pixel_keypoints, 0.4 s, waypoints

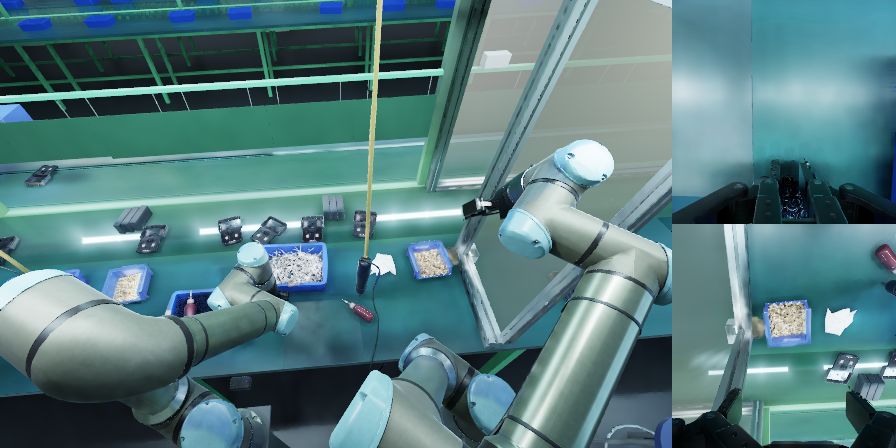R 370 -22 772, -5 23 97, -100 3 -5, 88. L -215 289 1048, 3 67 74, -100 8 -3, 19. Camera 999, -3 -66 -75

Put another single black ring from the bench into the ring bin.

L432601511433629510444627510
